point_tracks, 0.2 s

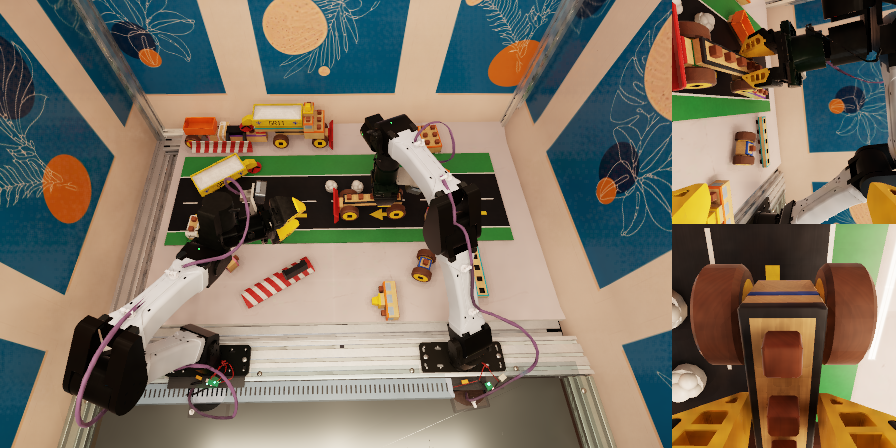R 126 -75 1007, 1 53 85, 2 85 -53, 31. L -89 -19 840, 88 -27 38, 26 -41 -88, 77. Camera 943, 0 -50 -87
0: (387.0, 167.6, 0.905)
1: (381.5, 189.1, 1.020)
2: (383.2, 204.3, 0.993)
10: (245.0, 230.4, 0.794)
11: (300.3, 206.0, 0.798)
12: (293.3, 224.3, 0.883)

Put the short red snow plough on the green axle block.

0: (382.0, 169.8, 0.923)
1: (377.3, 194.6, 1.031)
2: (377.8, 200.5, 1.021)
10: (244.5, 232.3, 0.796)
11: (300.3, 209.1, 0.798)
12: (293.3, 227.4, 0.884)
